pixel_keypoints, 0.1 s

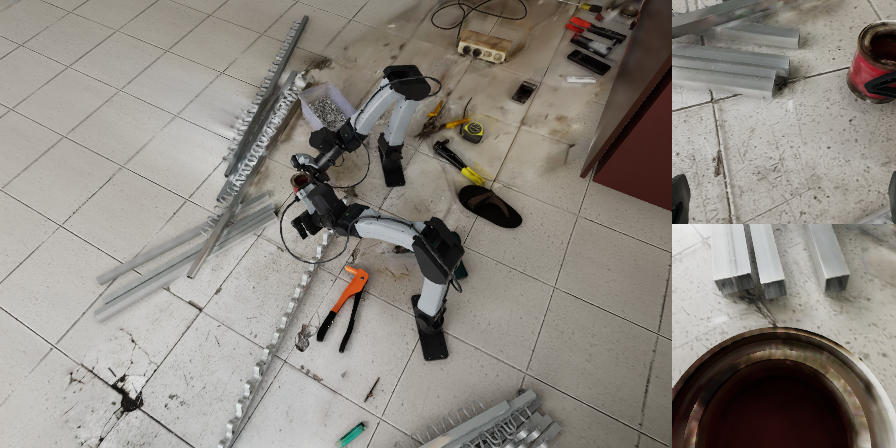R -116 -135 1527, -67 66 34, -42 -72 55, 73. L -91 -30 1340, -54 -10 84, 70 -61 38, 98. Camera 1282, 0 -53 -85

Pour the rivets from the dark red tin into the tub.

R488410506467456507459430500 L491490500485467501455504499
